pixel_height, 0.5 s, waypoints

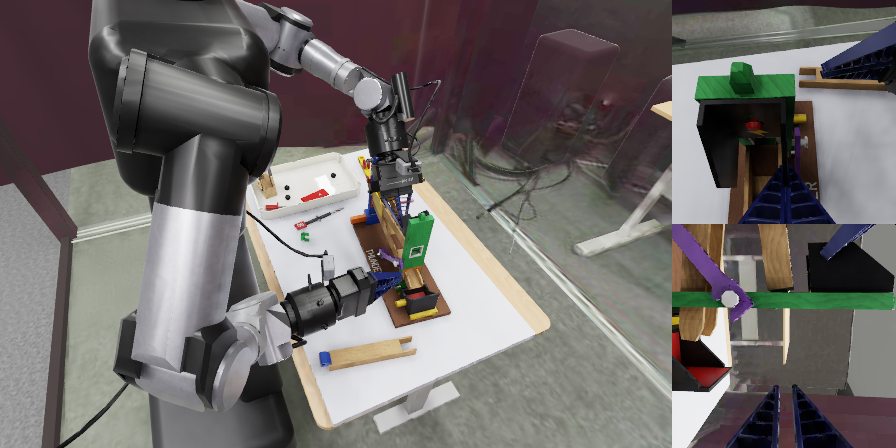R 125 662 480, 86 9 50, 7 -100 6, 12. L 145 626 599, 19 69 -69, -96 1 -27, 3. Camera 821, 0 72 69, 100 0 0

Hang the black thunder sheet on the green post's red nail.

R397277159 L402226188500500500497
